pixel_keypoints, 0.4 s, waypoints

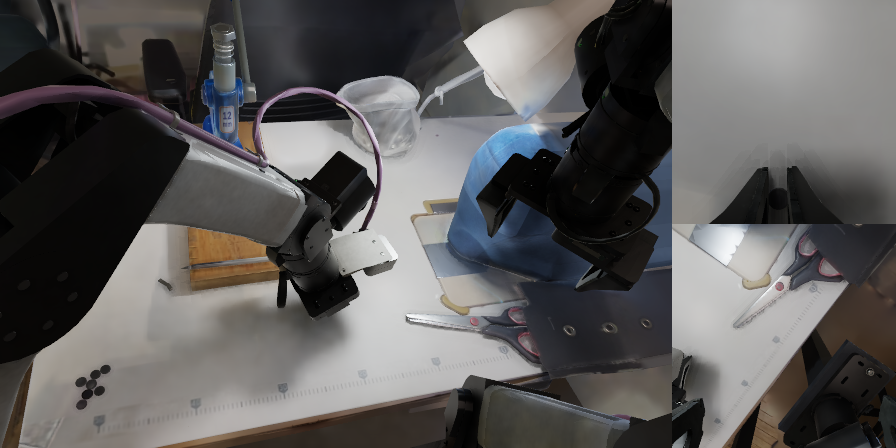R 199 28 465, -5 58 81, 77 54 -35, 89. L -6 100 650, 21 49 85, 45 72 -53, 9. Camera 563, 14 -66 -74

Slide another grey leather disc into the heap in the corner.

R762420500651496502756594498 L423585460450658462443636460
